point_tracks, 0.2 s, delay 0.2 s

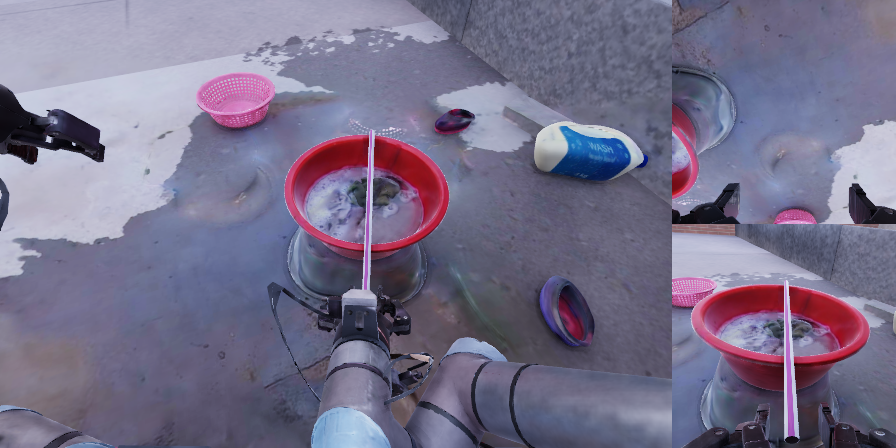R 51 120 603, 12 -32 94, 99 2 -12, 43. L -369 -95 489, 2 17 99, -100 1 1, 87. Camera 883, -1 -62 -78
0: (362.1, 338.2, 0.491)
1: (347.6, 293.5, 0.607)
2: (384.4, 295.0, 0.599)
10: (-18.3, 114.0, 0.371)
11: (30.3, 155.8, 0.490)
12: (107.1, 154.6, 0.489)

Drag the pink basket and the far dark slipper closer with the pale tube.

0: (363.2, 326.3, 0.534)
1: (360.9, 287.1, 0.648)
2: (372.1, 287.4, 0.645)
